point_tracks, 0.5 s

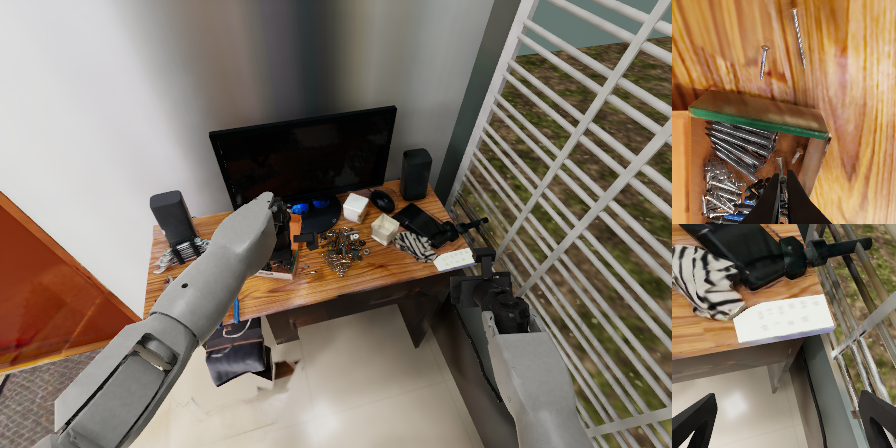R 342 139 835, 6 -19 98, 99 -9 -8, 89. L -149 104 913, 1 63 77, 8 77 -63, 5. Base. Camera 826, 0 -63 -77
0: (490.9, 298.8, 0.718)
1: (449.8, 280.8, 0.840)
2: (494.2, 277.3, 0.831)
10: (275.5, 235.3, 0.820)
11: (281.8, 265.6, 0.905)
12: (282.0, 258.0, 0.921)
base: (0.000, 0.000, 0.000)

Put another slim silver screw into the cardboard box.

10: (275.1, 240.3, 0.839)
11: (281.0, 272.0, 0.918)
12: (281.3, 260.0, 0.944)
